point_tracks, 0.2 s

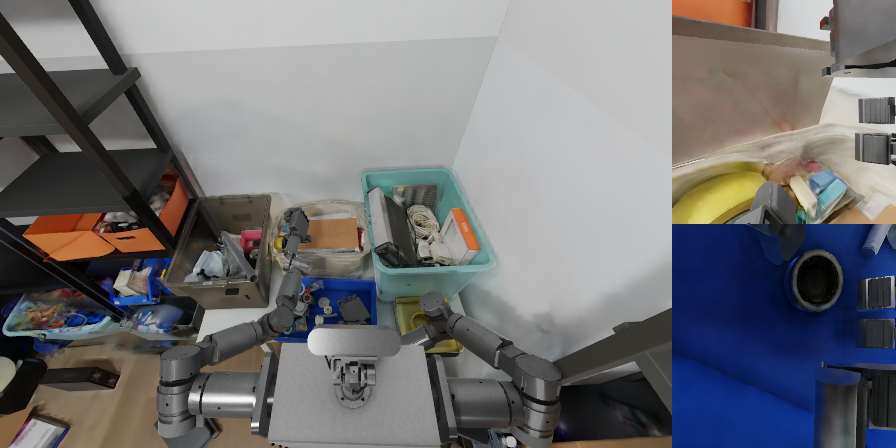R 56 416 1199, 0 65 76, -8 76 -65, 55, tips -60 -60 141, -74 -124 140, -50 -142 139, -6 -90 64. L -235 14 1316, -76 30 58, -7 -92 40, 67, tips -58 74 135, -70 148 129, -49 176 130, -11 105 33. Camera 1214, -3 -66 -75
0: (350.0, 307.6, 1.107)
1: (349.3, 310.7, 1.223)
2: (348.4, 327.6, 1.174)
3: (-0.060, -0.060, 0.141)
4: (-0.074, -0.124, 0.140)
5: (-0.050, -0.142, 0.139)
6: (-0.006, -0.090, 0.064)
10: (304.4, 219.1, 1.246)
11: (287.1, 218.7, 1.333)
12: (287.1, 235.5, 1.298)
13: (-0.058, 0.074, 0.135)
14: (-0.070, 0.148, 0.129)
15: (-0.049, 0.176, 0.130)
16: (-0.011, 0.105, 0.033)

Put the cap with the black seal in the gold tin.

0: (350.0, 307.9, 1.110)
1: (349.4, 310.7, 1.226)
2: (348.4, 328.2, 1.176)
3: (-0.060, -0.061, 0.140)
4: (-0.073, -0.123, 0.140)
10: (304.4, 219.2, 1.247)
11: (287.1, 218.7, 1.333)
12: (287.1, 235.6, 1.298)
14: (-0.070, 0.148, 0.128)
16: (-0.011, 0.105, 0.032)
